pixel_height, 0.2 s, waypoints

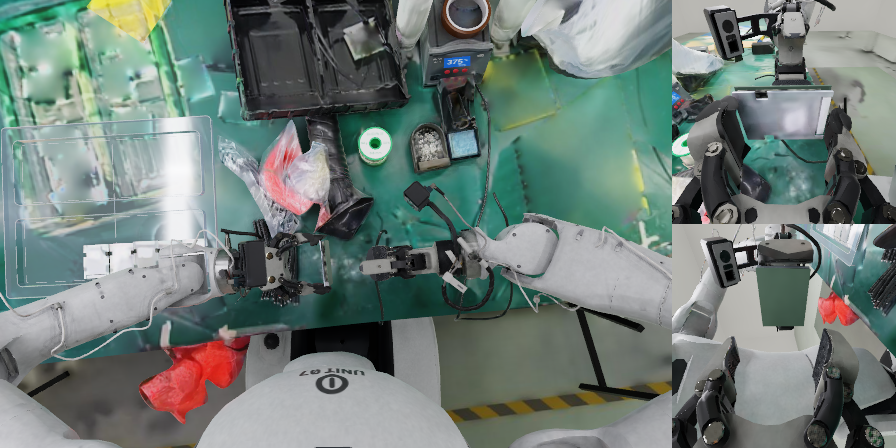R 36 724 -49, -98 14 -11, 14 99 2, 74. L -33 740 -45, 99 -9 9, 9 0 -100, 73. Camera 977, -2 100 3, 100 2 0

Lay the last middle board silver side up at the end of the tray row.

R400260260500501499501 L288264222498501520459
